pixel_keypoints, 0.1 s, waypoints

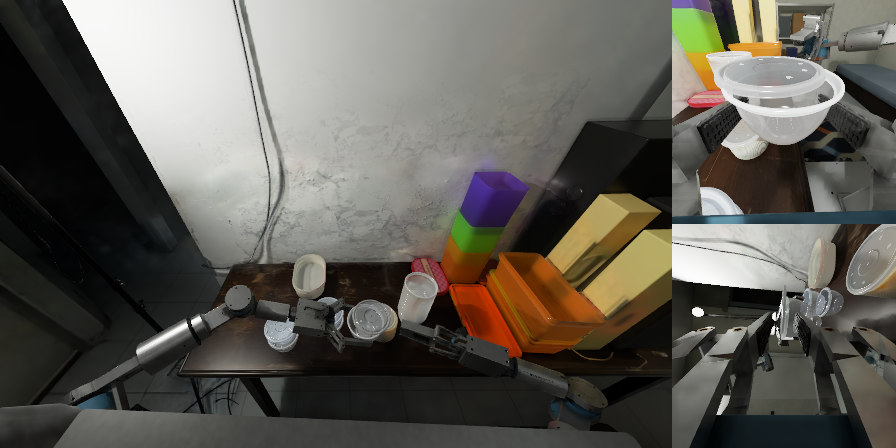R 186 277 604, -90 -19 39, 12 75 65, 31. L 97 295 653, 97 21 12, -3 60 -80, 85. Base. Camera 813, -2 -80 -60

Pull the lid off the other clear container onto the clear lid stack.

R619689503571651504568663493 L493643500535679507532631494 B500500501
